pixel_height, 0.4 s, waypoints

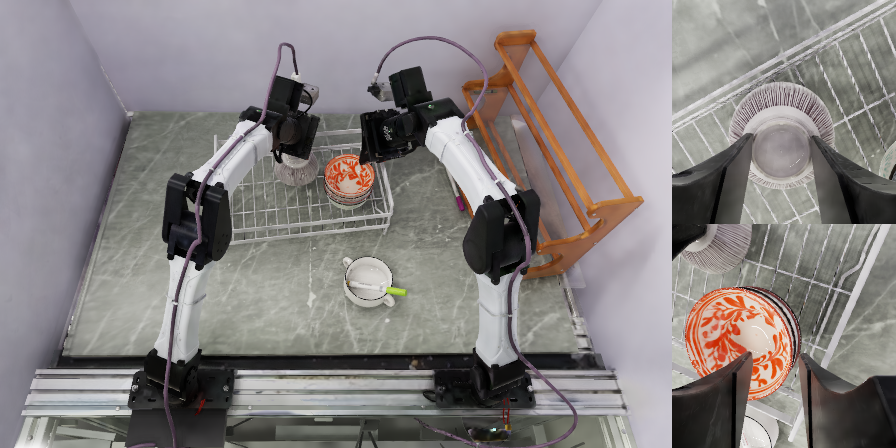R 108 783 653, -45 78 43, 87 26 43, 40. L -61 842 722, 24 76 61, 93 0 -36, 49. Camera 967, 3 85 52, 100 -4 0

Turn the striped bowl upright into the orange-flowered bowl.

R374144226501503521499 L293133204502499498456
